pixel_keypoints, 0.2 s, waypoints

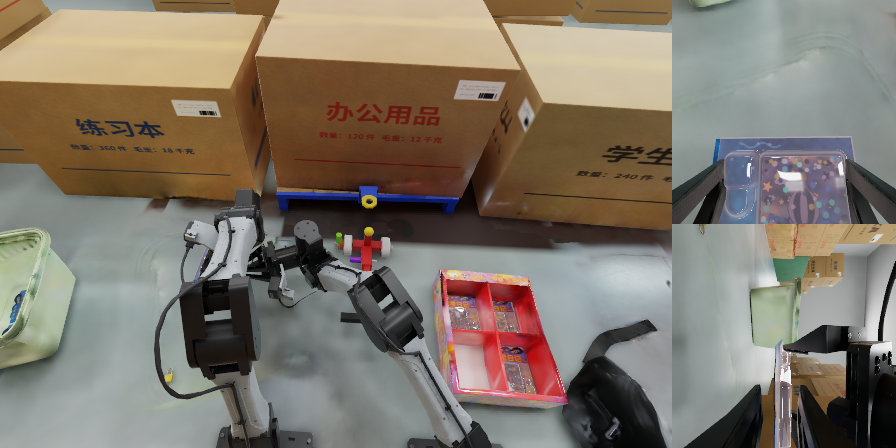R -230 115 828, -95 24 -20, 1 -61 -80, 27. L -311 91 829, -71 38 59, 9 -78 61, 80. Camera 863, 1 -62 -79

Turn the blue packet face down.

R453550504408575502405562510 L401530500378540485371571515
